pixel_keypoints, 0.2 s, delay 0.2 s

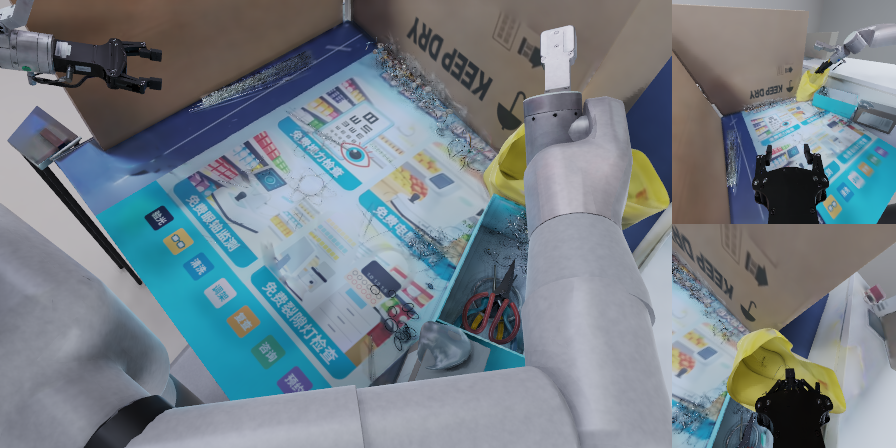R 369 -121 749, 50 -9 86, 86 -4 -50, 0. L -294 -249 763, 92 2 39, 20 84 -51, 60. Camera 806, 0 -53 -85

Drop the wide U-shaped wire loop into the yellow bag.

R735383521732392521758390508 L232251500317296498317243502
